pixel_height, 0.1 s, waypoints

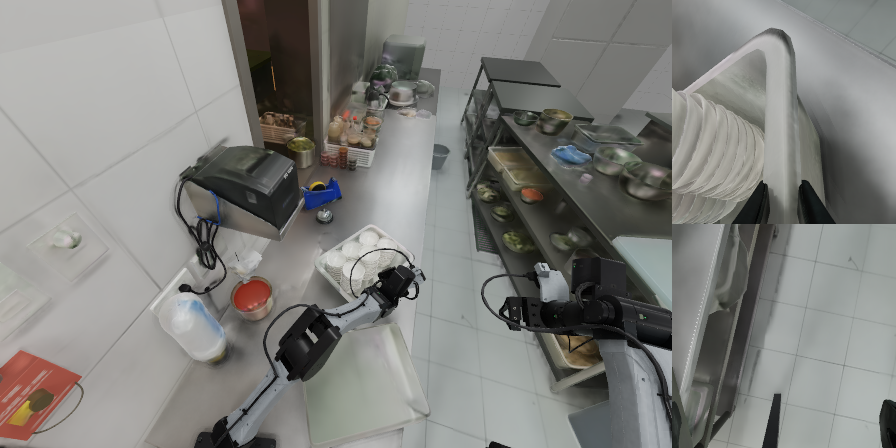R 445 577 282, 3 88 47, 100 1 -7, 98. L 228 795 539, 33 47 82, 50 65 -58, 15. Camera 892, 1 71 70, 100 -2 0

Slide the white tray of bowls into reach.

R525314315 L408287094495518501485
